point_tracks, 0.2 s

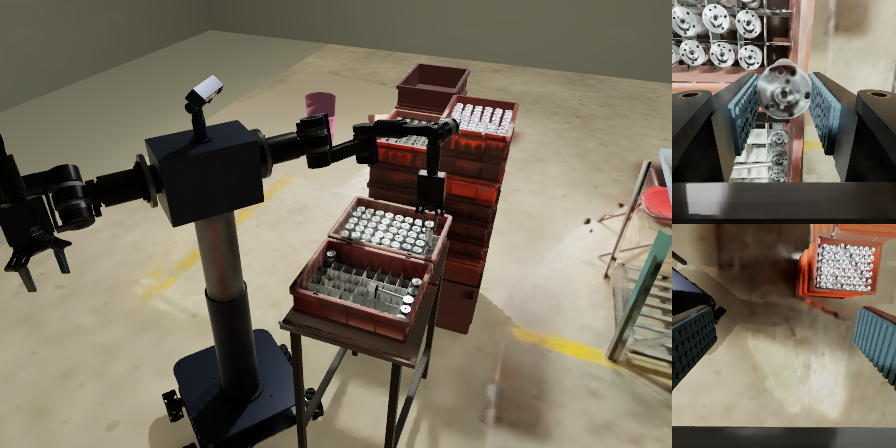R -685 140 1214, 17 93 32, -36 36 -86, 84. L 336 0 1821, 6 83 55, 93 15 -32, 33. Base. Head 45 42. Camera 1279, 0 -83 -56
0: (31.9, 236.2, 1.176)
1: (67.9, 272.9, 1.259)
2: (31.1, 292.9, 1.169)
10: (431.0, 195.3, 1.755)
11: (436.8, 225.2, 1.812)
12: (422.2, 223.1, 1.829)
base: (0.000, 0.000, 0.000)
head: (0.787, 0.734)

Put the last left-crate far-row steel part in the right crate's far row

0: (32.0, 236.3, 1.176)
1: (67.9, 272.9, 1.259)
2: (31.1, 292.9, 1.169)
10: (427.2, 203.4, 1.714)
11: (428.7, 233.1, 1.777)
12: (423.0, 232.2, 1.783)
head: (0.787, 0.733)
